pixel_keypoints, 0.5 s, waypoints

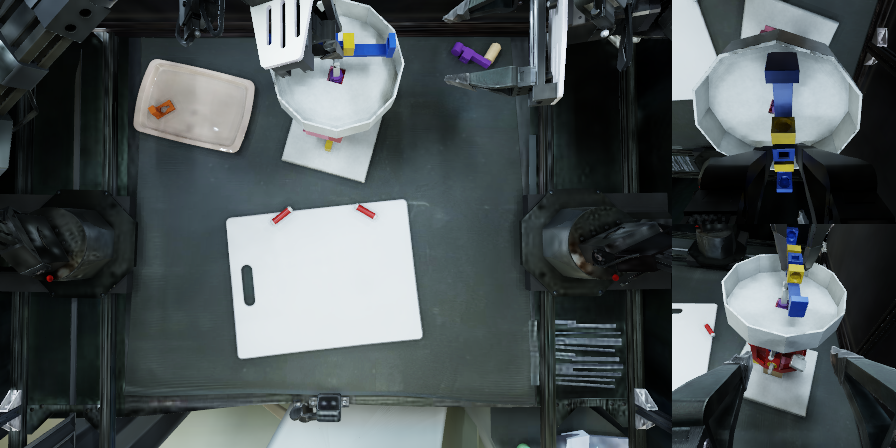R 139 -206 411, -94 1 33, -4 -100 -7, 61. L -2 -214 411, 37 4 93, -3 -100 5, 18. Camera 701, 1 -3 -100

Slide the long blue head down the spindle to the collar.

R736209500618294501617182500 L435127455496211462496236465
